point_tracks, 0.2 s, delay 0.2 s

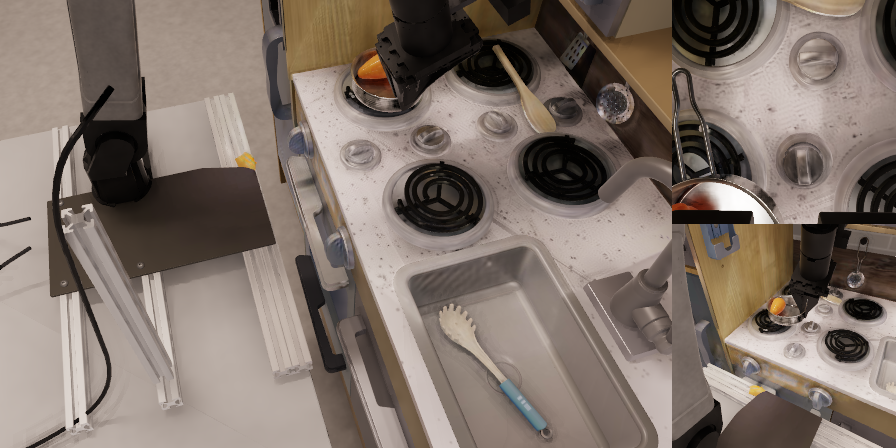R 80 -149 762, 26 37 89, 40 80 -44, 5. Camera 675, 0 -59 -81
0: (384.2, 37.2, 0.654)
1: (398.4, 93.0, 0.767)
2: (407.6, 107.8, 0.756)

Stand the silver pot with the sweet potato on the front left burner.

0: (382.7, 12.2, 0.689)
1: (400.6, 68.4, 0.800)
2: (408.0, 79.4, 0.792)
